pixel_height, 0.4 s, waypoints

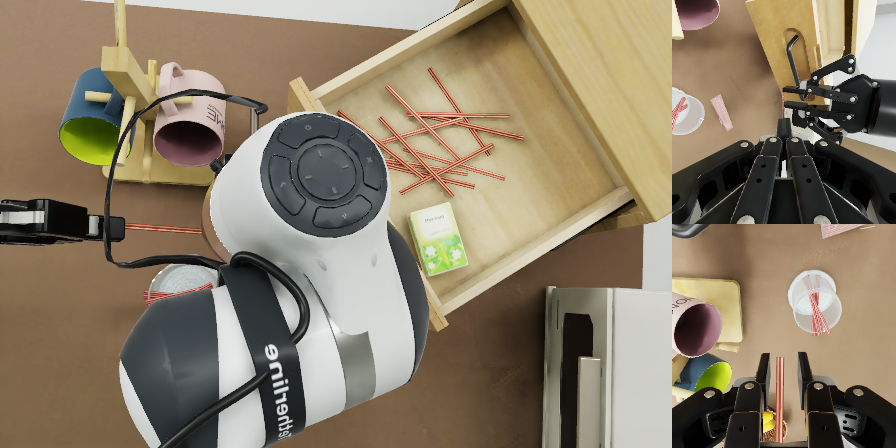R -50 686 55, -21 98 0, 1 0 -100, 23. L -152 631 55, 83 56 -1, 56 -83 1, 2. Camera 1010, 9 99 10, 100 -9 0

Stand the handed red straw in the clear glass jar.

R224251283500500503501 L074250338500500511498
